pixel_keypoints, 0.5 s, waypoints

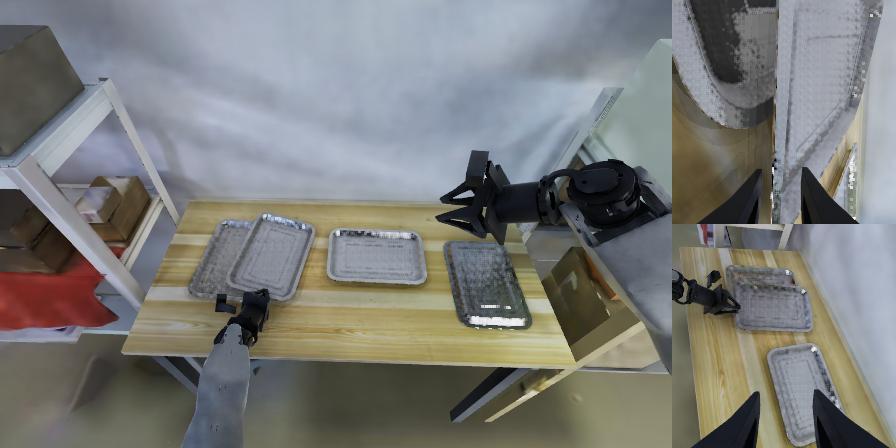R 184 -25 558, -70 4 72, 34 -86 39, 33. L -204 203 946, 13 -31 94, 23 -92 -33, 23. Base. Camera 880, 0 -66 -75

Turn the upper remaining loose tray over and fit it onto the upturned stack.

R687469500605500498612457502 L415636517431598519430607511 B500500500
